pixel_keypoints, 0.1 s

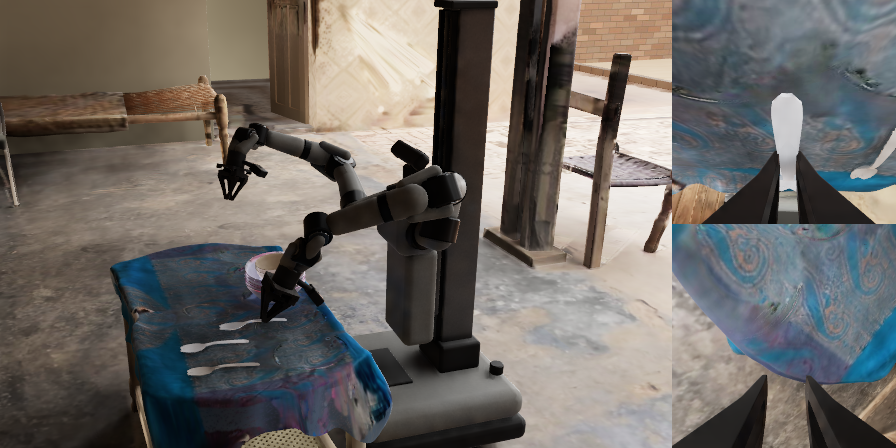R -322 -84 2199, -18 98 0, -45 -8 -89, 24. L -165 217 1703, -46 87 17, 32 34 -88, 10. Base. Camera 846, 0 -94 -34

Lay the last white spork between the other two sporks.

R401401500399460502389457498 L444579488423649490421644485 B500500500
